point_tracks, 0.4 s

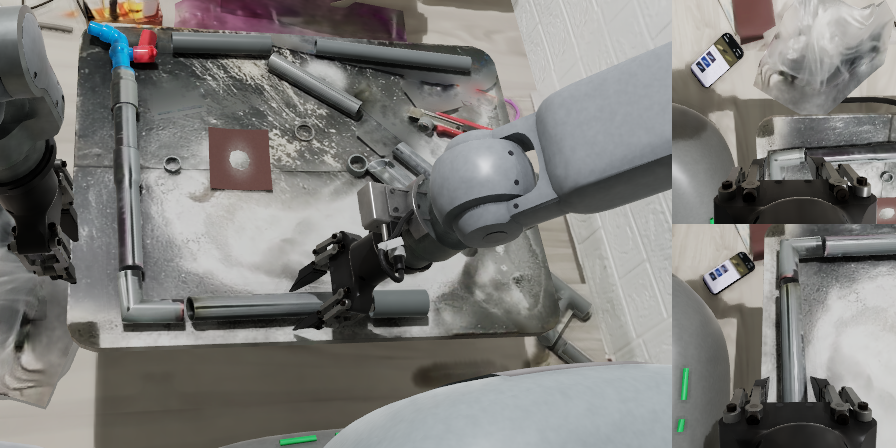R -43 96 900, -60 43 67, -12 -88 46, 46. L -256 31 755, -2 47 88, -11 -88 46, 44. Camera 841, 22 -47 -85
0: (363.2, 265.8, 0.819)
1: (301.1, 334.1, 0.885)
2: (295.5, 280.7, 0.915)
10: (31.6, 194.2, 0.649)
11: (73.0, 227.3, 0.770)
12: (70.1, 287.0, 0.740)

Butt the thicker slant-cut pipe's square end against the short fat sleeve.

0: (370.0, 251.8, 0.795)
1: (306.1, 323.5, 0.861)
2: (299.9, 268.1, 0.892)
10: (31.7, 193.8, 0.649)
11: (73.2, 226.7, 0.770)
12: (70.2, 287.1, 0.740)
